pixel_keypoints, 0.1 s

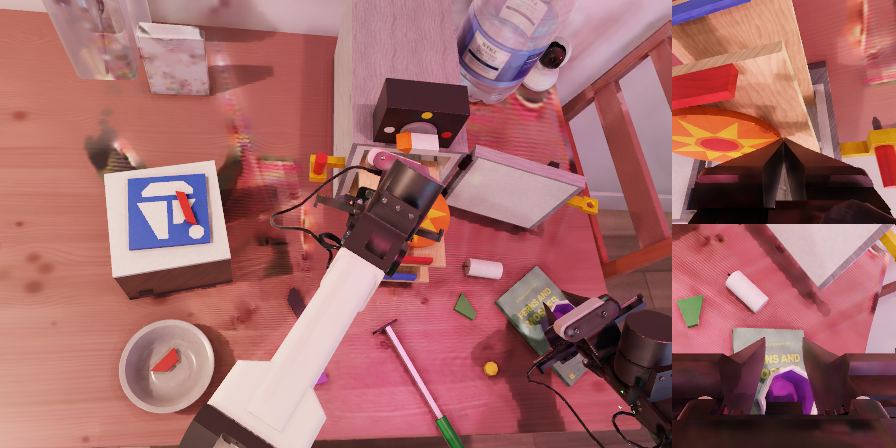R 333 119 818, -22 -43 88, 83 -55 -7, 31. L 59 -24 781, 5 -23 97, -95 -31 -3, 0. Camera 847, 15 -39 -91

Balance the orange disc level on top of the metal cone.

R767693504701619494727590489 L554508503543477503556482503
